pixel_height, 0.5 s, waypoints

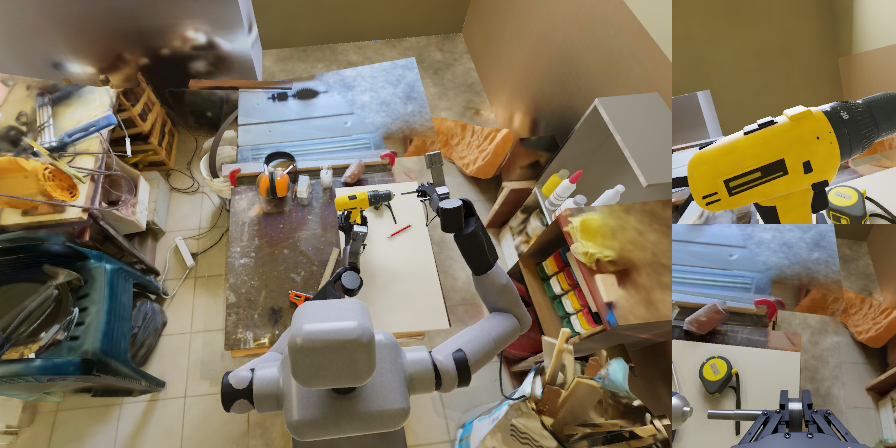R 263 1031 709, -6 62 78, 99 -8 14, 12. L 28 1141 670, 5 6 100, 98 17 -6, 55. Camera 1260, -2 87 48, 100 3 0

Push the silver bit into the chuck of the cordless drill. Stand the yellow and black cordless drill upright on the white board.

R421185228499499498488 L353214118500500500459
